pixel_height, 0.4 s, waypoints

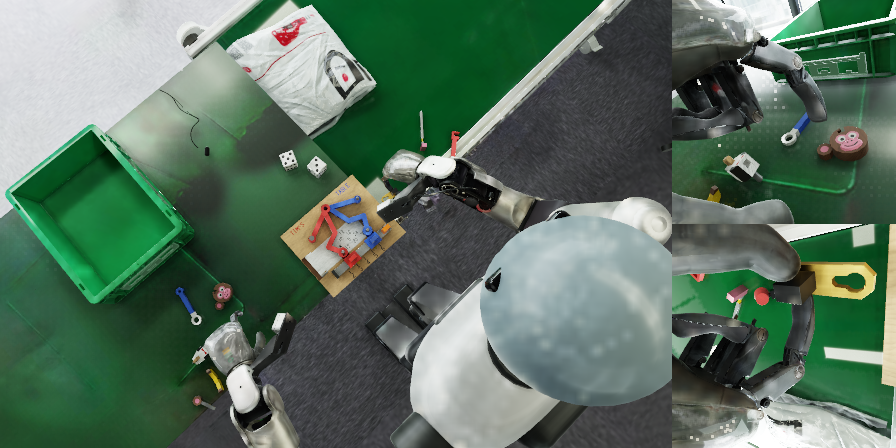R 149 1164 303, 0 98 -19, -78 12 61, 11, tips 89 106 103, 39 131 130, 15 103 70, -4 109 76, -20 105 68. L -213 1089 -50, 1 97 24, 66 18 -73, 55, tips 98 -97 96, 41 -161 135, 15 -102 70, -3 -112 70, -17 -107 70. Camera 1236, -1 98 18, 100 1 0

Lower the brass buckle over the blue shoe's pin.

R382202095501450503489i500500500 L250327148500500500504t500500500i500501500m500500500
